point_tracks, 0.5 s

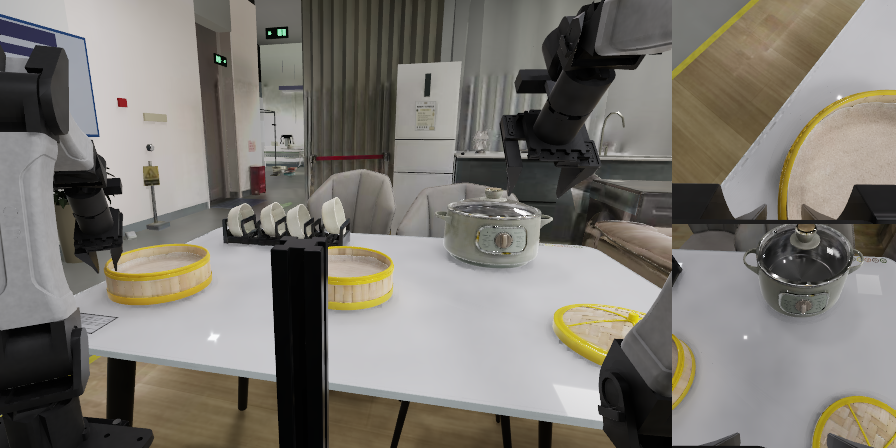R 326 -55 588, 9 50 86, 99 5 -13, 74. L -485 91 759, -24 64 73, 91 -10 39, 30. Camera 329, 0 -97 -24
0: (569.7, 138.8, 0.484)
1: (505.0, 189.3, 0.594)
2: (566.2, 191.4, 0.582)
10: (92.0, 231.9, 0.671)
11: (119.8, 265.5, 0.769)
12: (92.4, 269.0, 0.749)

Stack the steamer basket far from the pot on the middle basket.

0: (569.7, 138.8, 0.484)
1: (505.0, 189.4, 0.594)
2: (566.2, 191.4, 0.582)
10: (91.9, 232.8, 0.677)
11: (118.6, 265.1, 0.775)
12: (92.7, 268.3, 0.756)
